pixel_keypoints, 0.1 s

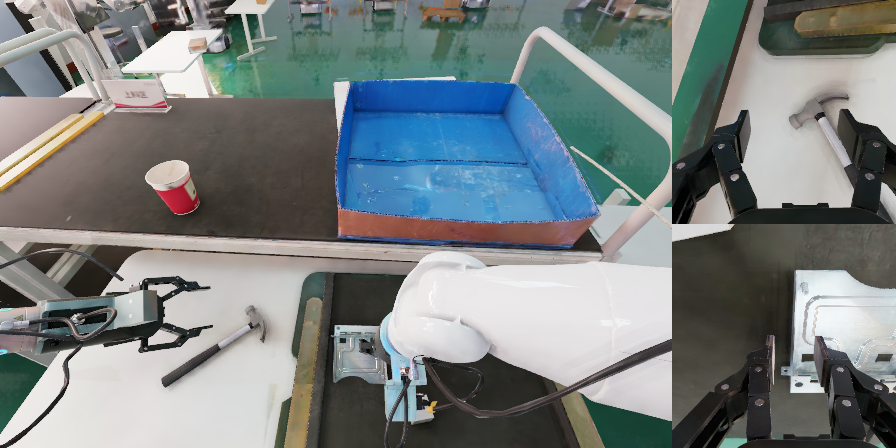R 104 272 616, 3 49 87, -100 0 3, 32. L -257 167 579, 63 11 77, 20 94 -29, 69. Camera 696, -3 -69 -72

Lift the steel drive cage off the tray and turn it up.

R556682509559692507537691507 L303637500374662498371589501
